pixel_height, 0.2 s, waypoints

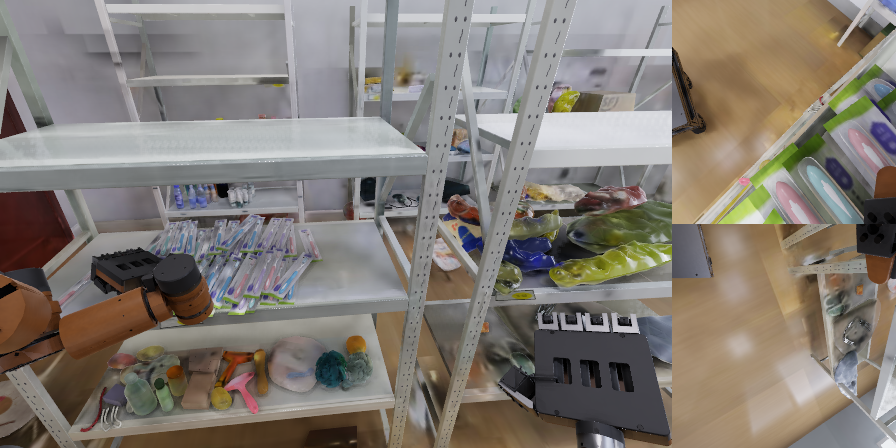R 380 473 365, 40 85 33, -75 51 -42, 47, tips -96 -74 149, -100 -121 152, -76 -139 151, -37 -90 44, -18 -109 36. L -550 590 701, -19 98 7, -98 -19 -5, 28, tips -96 79 144, -89 105 144, -65 122 143, -37 90 43, -18 109 35. Base. Head 14 28. Camera 619, 0 47 88, 100 0 0

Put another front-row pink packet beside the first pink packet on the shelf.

R561368146500500500499t500500500i501501500m501501500r500500500l500500500 L141293031500500500499i500500500m501499500r499500499l500500499 B500500500
